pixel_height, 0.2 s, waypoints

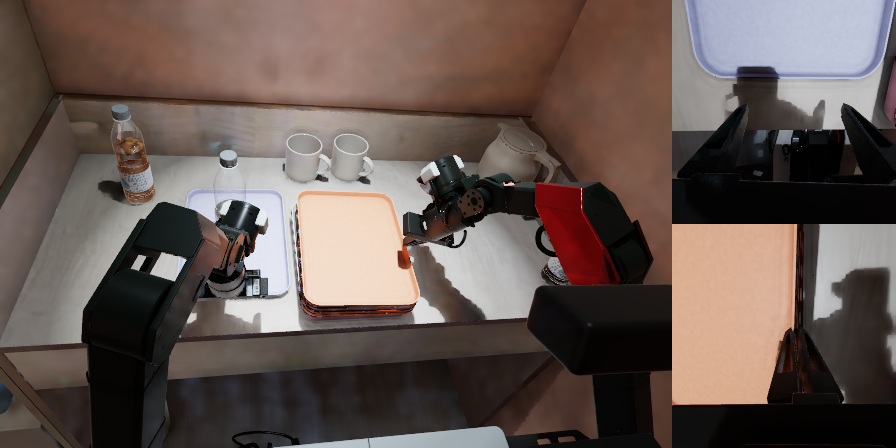R 240 629 592, -30 89 34, 95 28 10, 2. L -91 659 444, -5 93 37, 99 0 15, 89. Camera 719, 10 71 70, 99 -14 0

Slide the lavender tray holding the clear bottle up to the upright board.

R408241090500500500498 L233297057500500501501
